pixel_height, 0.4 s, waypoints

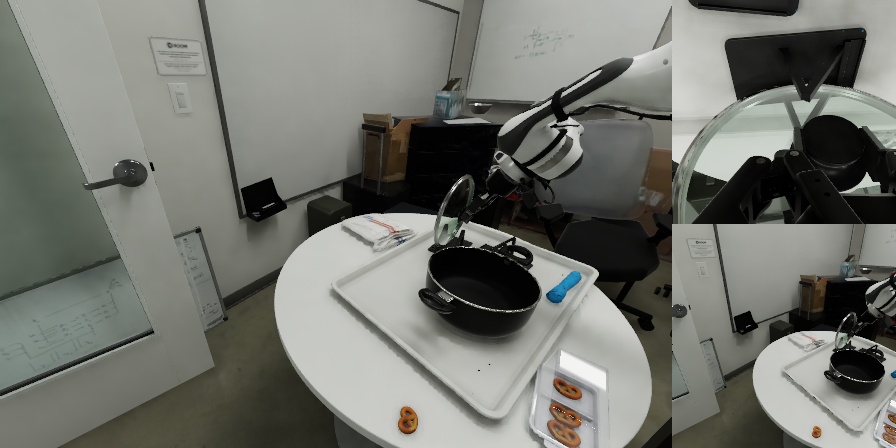R 420 395 800, -43 87 23, -70 -16 -70, 45. Camera 532, 0 47 88, 100 1 0

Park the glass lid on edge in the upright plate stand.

R469218133499500499535
